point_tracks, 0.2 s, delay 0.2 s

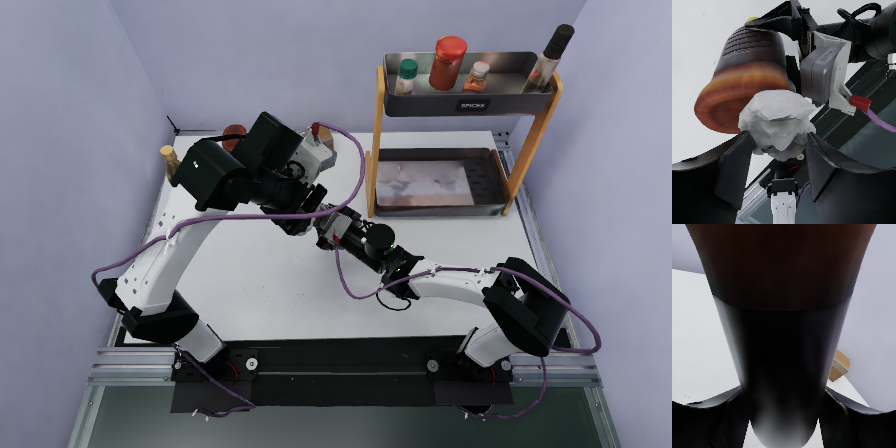R -30 -19 880, -76 -55 34, 55 -83 -9, 54. L -71 -17 708, 44 9 89, 67 63 -39, 49. Camera 949, 0 -51 -86
0: (363.3, 244.7, 0.839)
1: (314.9, 229.0, 0.884)
2: (332.0, 203.1, 0.877)
10: (259.2, 207.2, 0.600)
11: (310.2, 226.6, 0.694)
12: (287.4, 204.4, 0.721)

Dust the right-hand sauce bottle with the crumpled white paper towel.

0: (363.6, 245.3, 0.843)
1: (320.5, 222.4, 0.888)
2: (328.5, 210.7, 0.885)
10: (255.6, 206.5, 0.588)
11: (301.8, 215.3, 0.690)
12: (293.1, 206.8, 0.699)
